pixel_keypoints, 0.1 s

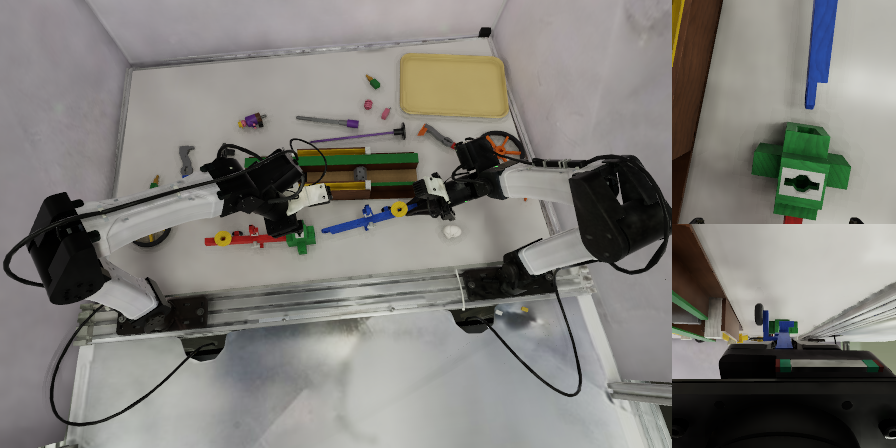R 172 -34 872, -86 33 38, 19 91 -35, 14. L -90 -14 827, 33 22 92, 26 91 -31, 62. Camera 885, -2 -36 -93

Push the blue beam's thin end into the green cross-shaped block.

R621453505570475501572486507 L432481523459534517453480523
